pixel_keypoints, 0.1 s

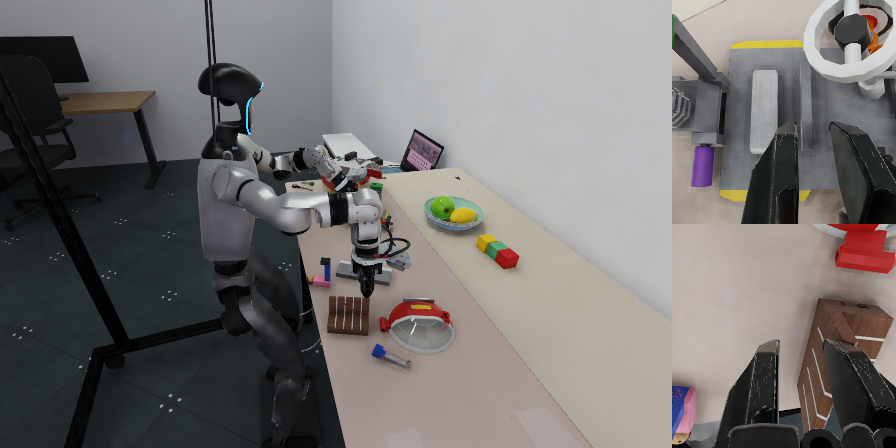R 66 147 749, 2 87 49, 7 49 -87, 22. L 87 -64 1111, 68 70 23, -28 53 -80, 18. Camera 587, 0 -85 -53

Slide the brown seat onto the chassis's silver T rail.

R531534492527596485530611492 L501431500525476496527466503
